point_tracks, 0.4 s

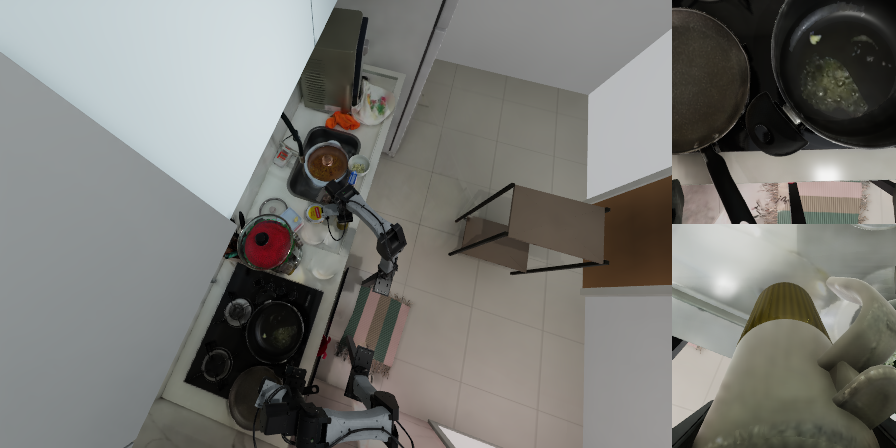R 35 -40 1125, -1 28 96, -15 -95 28, 61. L -174 530 785, -45 11 89, 33 -90 27, 98. Camera 1222, 0 -30 -95
0: (344.4, 206.7, 1.010)
1: (344.6, 223.6, 1.114)
2: (342.0, 207.7, 1.136)
10: (294.1, 403.8, 0.679)
11: (290.4, 364.3, 0.801)
12: (276.6, 403.1, 0.769)

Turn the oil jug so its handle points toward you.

0: (344.9, 205.6, 0.996)
1: (345.1, 221.5, 1.102)
2: (342.9, 208.5, 1.121)
10: (294.2, 403.8, 0.678)
11: (290.5, 364.3, 0.801)
12: (276.6, 403.1, 0.769)
